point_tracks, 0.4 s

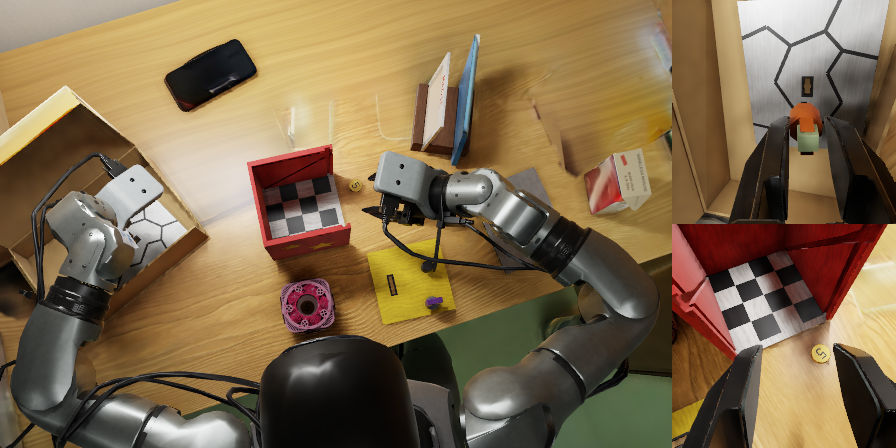R 49 -40 871, -76 -4 65, 22 -96 19, 37. L -293 14 877, -5 10 99, 72 70 -3, 17. Camera 942, 0 -19 -98
0: (450.7, 195.2, 0.793)
1: (368.4, 214.6, 0.866)
2: (377.1, 174.4, 0.877)
10: (90.0, 226.0, 0.758)
11: (128.7, 243.8, 0.877)
12: (109.3, 224.6, 0.878)

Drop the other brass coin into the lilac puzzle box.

0: (445.5, 193.8, 0.816)
1: (365.6, 208.3, 0.890)
2: (376.9, 169.1, 0.901)
10: (90.2, 226.0, 0.758)
11: (124.3, 239.4, 0.877)
12: (113.8, 229.0, 0.878)
